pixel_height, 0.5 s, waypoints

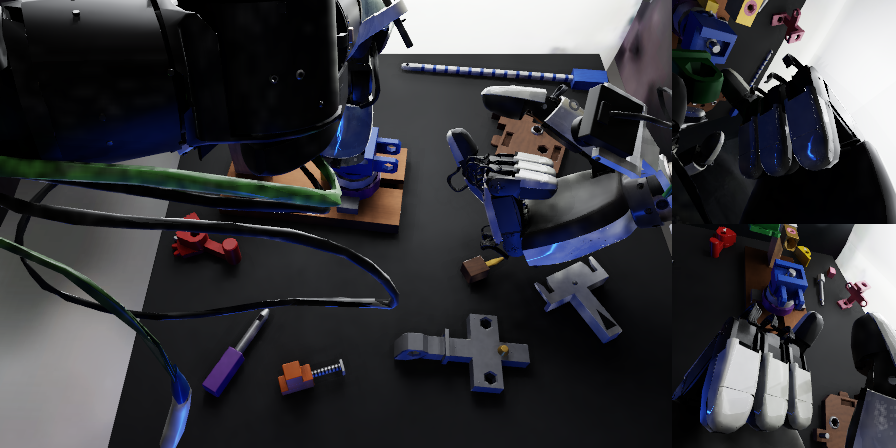R 112 354 348, -46 8 88, 60 -70 38, 25, tips 40 97 67, 43 47 72, 23 74 4, 38 72 -9, 49 71 -26. L -8 329 315, 40 92 -4, 9 1 100, 24, tips 34 -97 73, 34 -45 76, 17 -76 7, 31 -76 -4, 42 -80 -24. Camera 463, -2 83 56, 100 3 0

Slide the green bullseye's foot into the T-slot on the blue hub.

R476120109500500500506t500499500i500501500 L345157106502509511476t500500500
